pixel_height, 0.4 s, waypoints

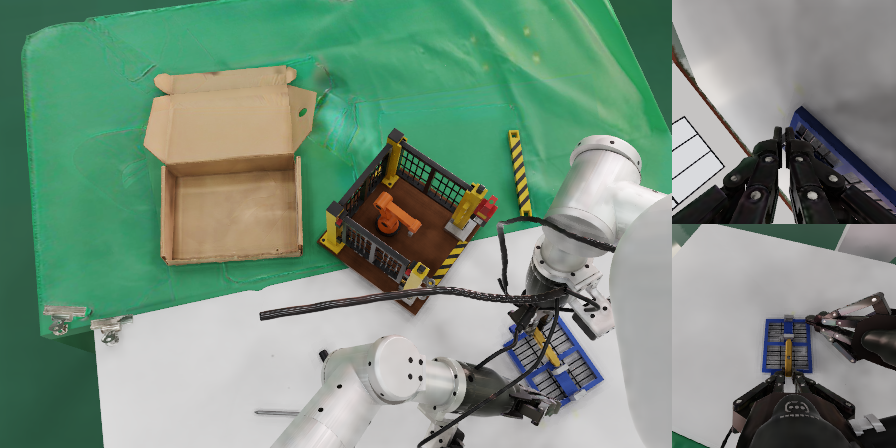R 329 958 154, 13 97 -23, -87 0 -49, 14. L 342 952 28, 81 58 -9, -45 71 54, 3. Camera 988, 0 94 33, 100 0 0

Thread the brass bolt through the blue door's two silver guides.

R533325031500500500486 L551404036500500500499
